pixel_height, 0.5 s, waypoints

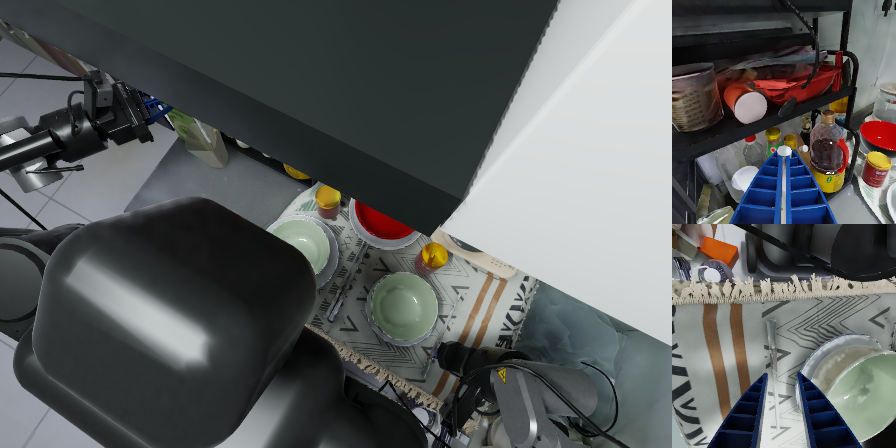R 223 877 -22, -24 97 9, -84 -25 48, 29. L -297 648 456, 86 11 50, 49 6 -87, 3. Camera 963, 0 96 30, 100 0 0

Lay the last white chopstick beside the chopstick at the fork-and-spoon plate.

R443359085500500500501 L136080412508500494497
